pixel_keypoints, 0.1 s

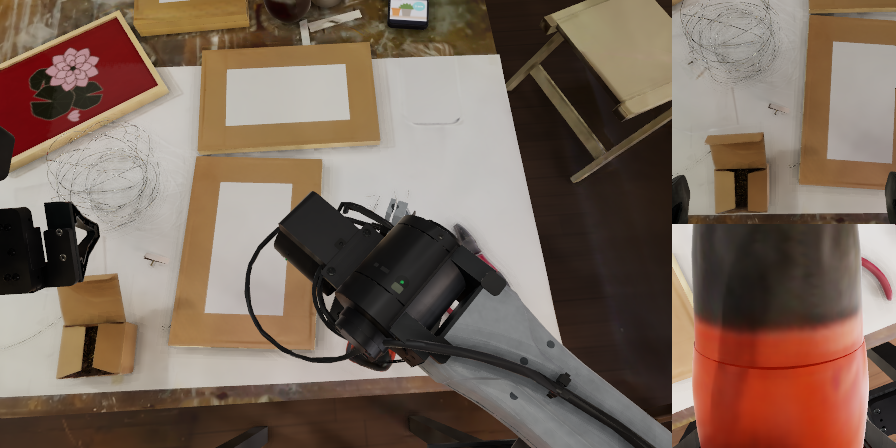R 55 102 504, 8 24 97, 94 30 -15, 46. L -284 11 414, -2 -14 99, 100 -6 1, 98. Camera 702, 0 -34 -94

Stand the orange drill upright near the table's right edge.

R552619468538616472556625487 L111562500
